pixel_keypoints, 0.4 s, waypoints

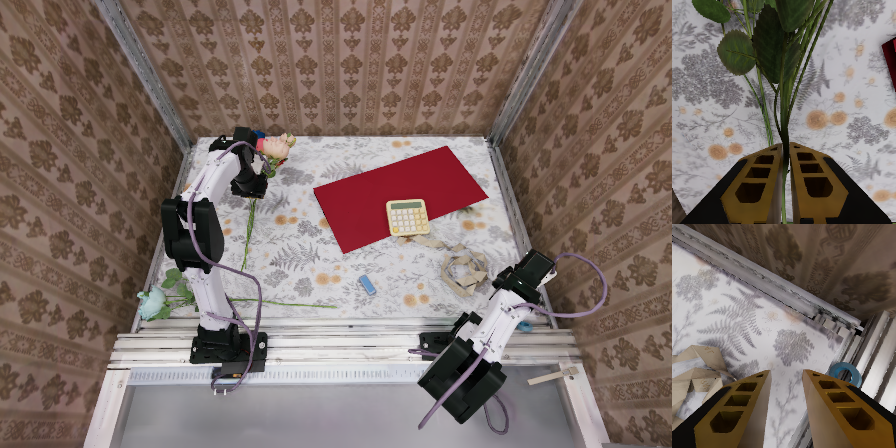R 482 175 903, 48 15 86, 53 73 -43, 28. L -242 -88 1022, 3 34 94, 99 8 -6, 4. Camera 948, -2 -51 -86

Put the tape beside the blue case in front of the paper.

R687600489669594498689614495 L390417466407446471402446470
